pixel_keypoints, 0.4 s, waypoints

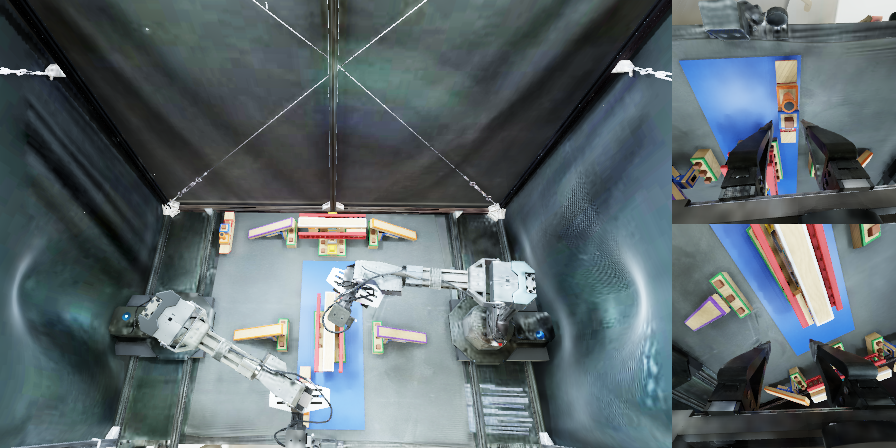R 48 204 1087, -5 44 90, -88 -45 17, 50. L -87 470 1047, 1 46 89, -100 0 1, 36. Camera 1233, 1 -45 -89

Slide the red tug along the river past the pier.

R521588500526614500507599499 L464751504457755504478755505
